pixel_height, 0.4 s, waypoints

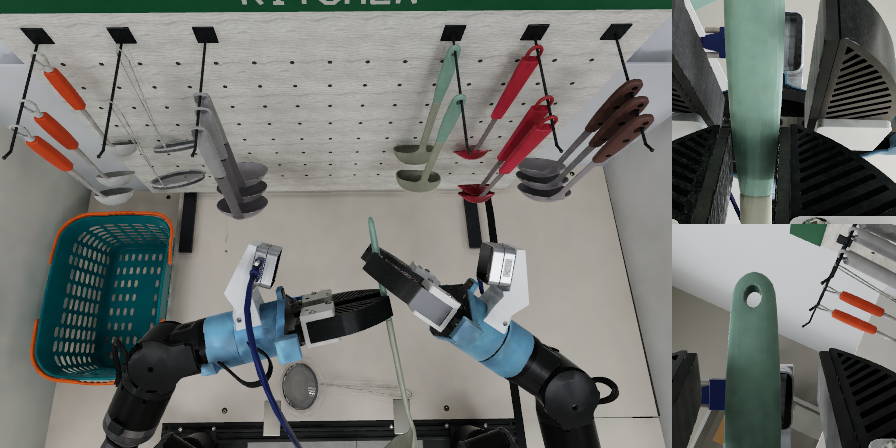R 48 459 114, -83 -22 51, 2 91 42, 46. L 51 477 70, 97 -8 22, 1 -92 -40, 17. Camera 1021, 1 95 32, 100 -1 0

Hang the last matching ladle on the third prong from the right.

R377258566502502499454 L378304543500500500483
